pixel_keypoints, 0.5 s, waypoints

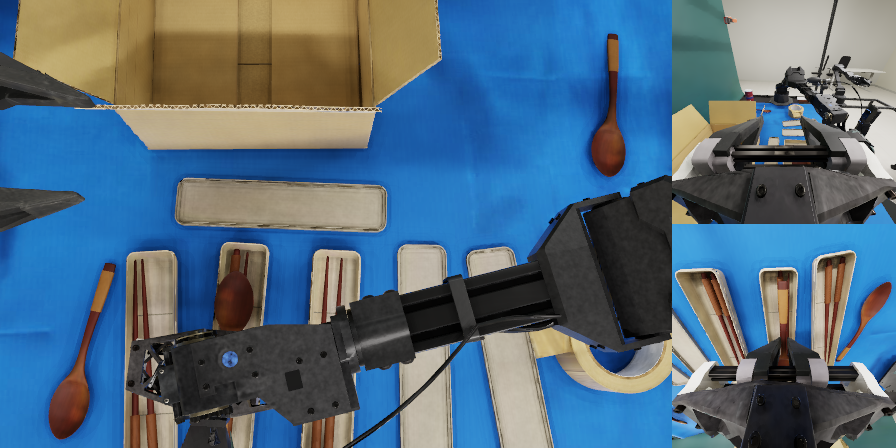R -109 145 617, -10 22 97, -99 -10 -8, 6. L -174 -50 399, 100 3 3, -2 97 -25, 61. Camera 681, 2 -21 -98

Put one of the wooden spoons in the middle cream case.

R384716538416716531379712531 L086399458205492510218399474
